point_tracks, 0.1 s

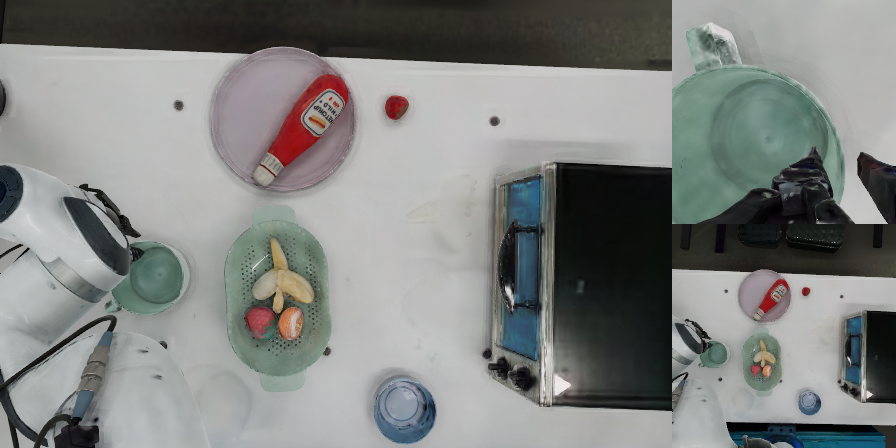R -346 35 976, 2 16 99, -36 -92 15, 25. Camera 1058, 3 -4 -100
0: (107.6, 234.2, 0.858)
1: (140.4, 256.0, 0.973)
2: (132.6, 232.0, 0.980)

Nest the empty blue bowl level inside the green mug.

0: (100.2, 233.2, 0.821)
1: (135.2, 256.1, 0.936)
2: (127.2, 231.2, 0.943)
